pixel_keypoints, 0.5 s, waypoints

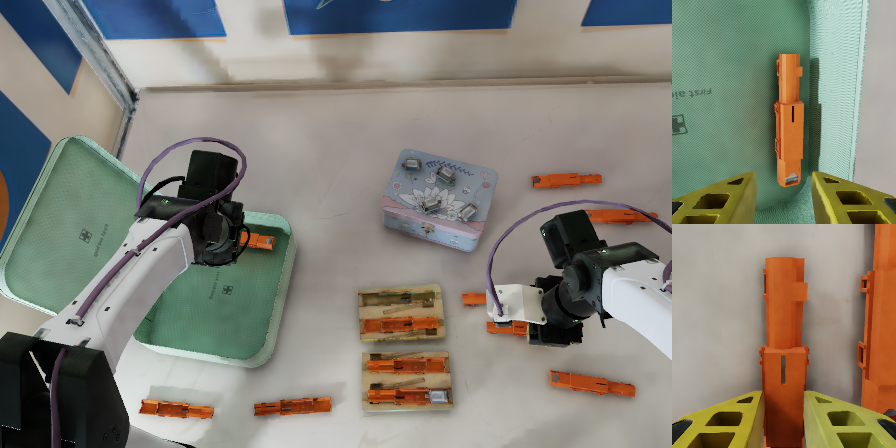R 312 161 824, -9 45 89, 7 -89 45, 18. L -180 21 864, -3 9 100, 14 -99 9, 27. Camera 856, -10 -45 -89

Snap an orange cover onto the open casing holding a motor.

R738606467700657474697631469 L377511500395500500390538500
